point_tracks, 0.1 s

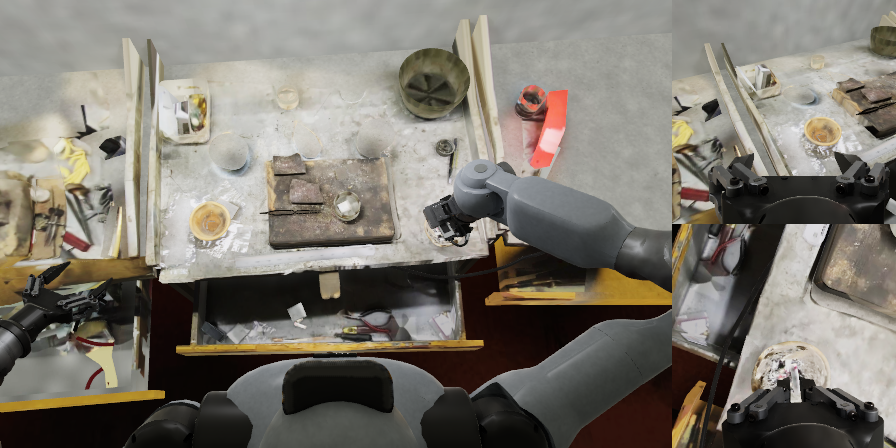R 250 5 1172, -2 22 98, -43 -88 18, 11. L -458 89 941, 29 -50 82, 94 32 -14, 90. Camera 1150, 0 -34 -94
0: (457.5, 214.0, 1.055)
1: (447.3, 232.1, 1.169)
2: (440.9, 220.2, 1.175)
10: (39.8, 313.0, 0.842)
11: (115.4, 281.6, 0.933)
12: (64.0, 261.9, 0.948)

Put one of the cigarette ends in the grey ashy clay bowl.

0: (457.6, 216.2, 1.061)
1: (448.7, 236.5, 1.174)
2: (439.8, 219.8, 1.182)
